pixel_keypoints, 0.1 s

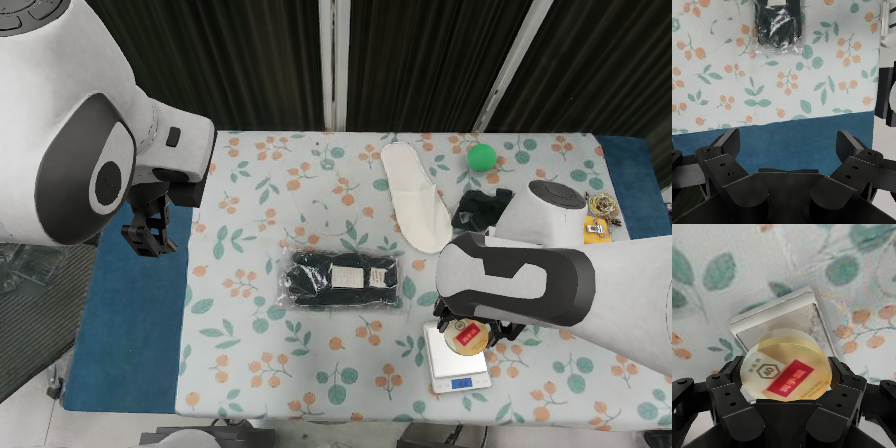R 224 189 787, -14 69 71, 95 30 -10, 72. L -209 -12 597, 0 40 92, -10 91 -40, 85. Camera 864, 2 -40 -92

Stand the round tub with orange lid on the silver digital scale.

R647623517608671515637685520
